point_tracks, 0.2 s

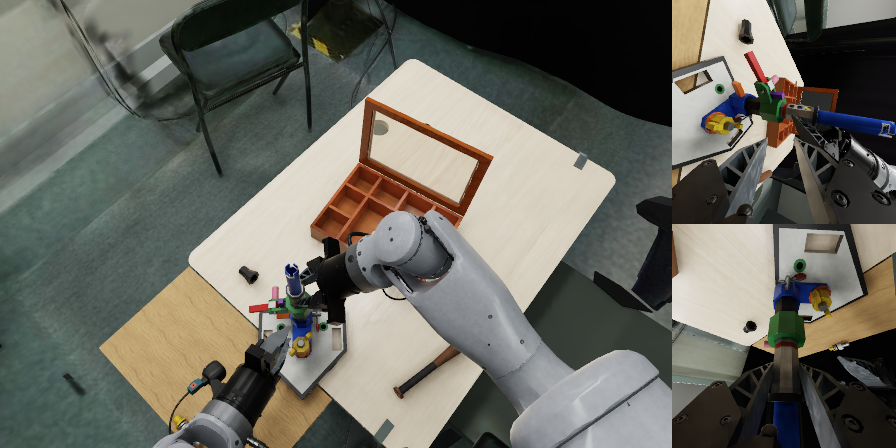R -65 120 789, -70 38 61, 7 88 -47, 26. L -75 186 756, 44 -53 72, 9 -77 -63, 31. Camera 902, 0 -47 -88
0: (348.2, 272.4, 0.716)
1: (297.1, 282.2, 0.800)
2: (297.9, 307.9, 0.778)
10: (246.8, 397.8, 0.669)
11: (290.4, 328.7, 0.740)
12: (289.4, 347.9, 0.772)

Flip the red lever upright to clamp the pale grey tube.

0: (348.1, 272.8, 0.718)
1: (297.4, 289.7, 0.795)
2: (297.8, 300.9, 0.786)
10: (245.4, 399.1, 0.670)
11: (290.0, 329.1, 0.737)
12: (288.2, 350.0, 0.773)
